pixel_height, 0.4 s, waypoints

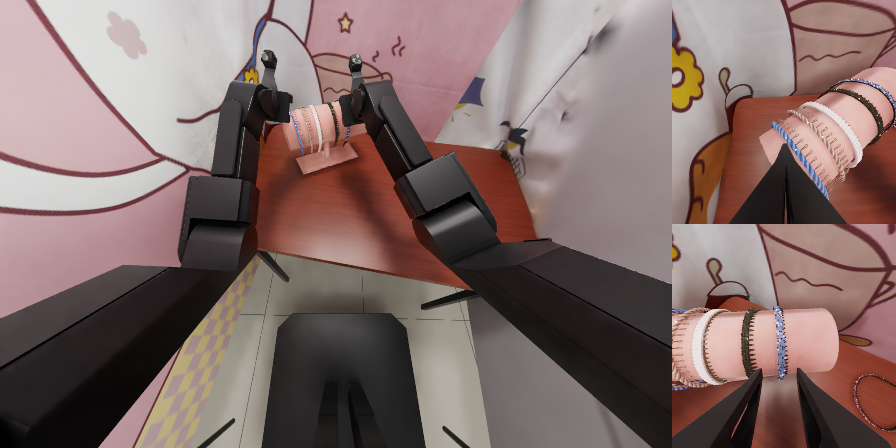R 41 321 560, -24 64 73, 95 1 30, 39. L -150 310 564, 20 58 79, 97 1 -25, 0. Base. Camera 523, 0 87 50, 100 0 0

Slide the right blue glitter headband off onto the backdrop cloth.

R352116192500502499499 L285118195495500500500 B500500500
